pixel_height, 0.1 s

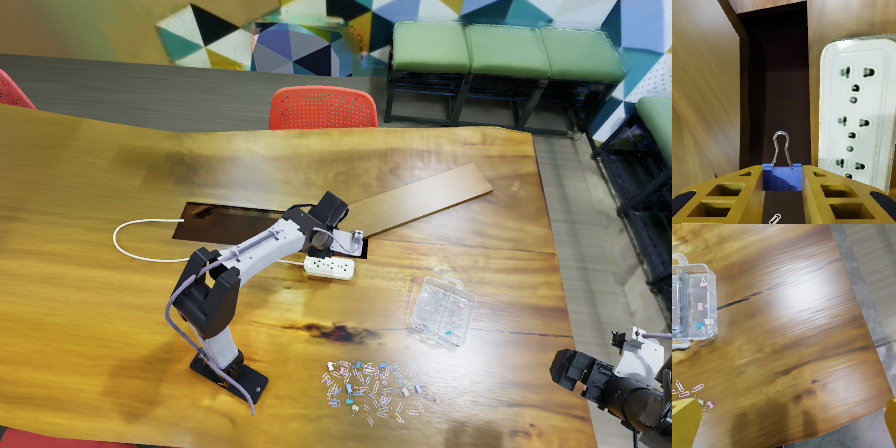R 446 657 86, 20 89 41, 89 1 -45, 94. L -14 858 458, 22 92 33, -16 37 -92, 18. Camera 968, 0 86 52, 100 0 0

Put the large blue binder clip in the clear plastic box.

R594378311500500500501 L341249108500500497482
